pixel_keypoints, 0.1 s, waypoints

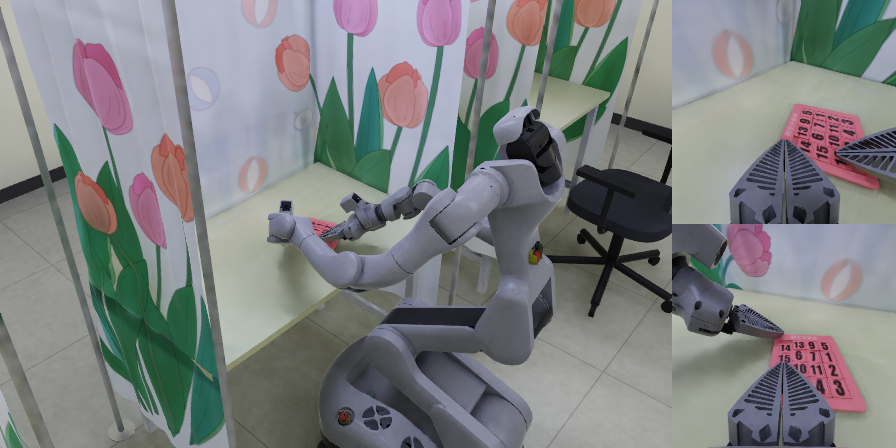R -48 49 2085, -77 34 54, 31 -54 78, 0. L -147 39 2099, 3 9 100, 100 3 -3, 0. Base. Camera 1243, 0 -83 -56

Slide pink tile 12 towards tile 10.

R512503501483524501485519501 L452517501459522501453521501 B500500500
